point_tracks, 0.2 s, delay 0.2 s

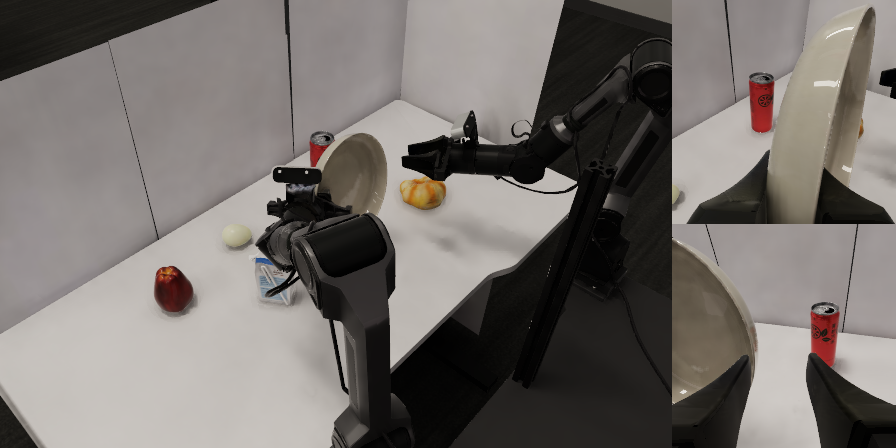R 146 -132 1169, -93 -9 37, 36 -54 76, 39. L -30 -51 1089, 22 -38 90, 98 7 -21, 17. Camera 909, 0 -74 -68
0: (474.8, 158.8, 1.125)
1: (407.7, 162.5, 1.146)
2: (415.8, 148.5, 1.191)
10: (301.5, 221.1, 0.981)
11: (329.5, 196.2, 1.085)
12: (309.3, 195.1, 1.093)

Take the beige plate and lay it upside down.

0: (495.7, 139.8, 1.174)
1: (434.5, 136.6, 1.231)
2: (450.6, 125.6, 1.267)
10: (322.3, 222.3, 0.985)
11: (343.7, 197.6, 1.091)
12: (333.4, 193.6, 1.093)
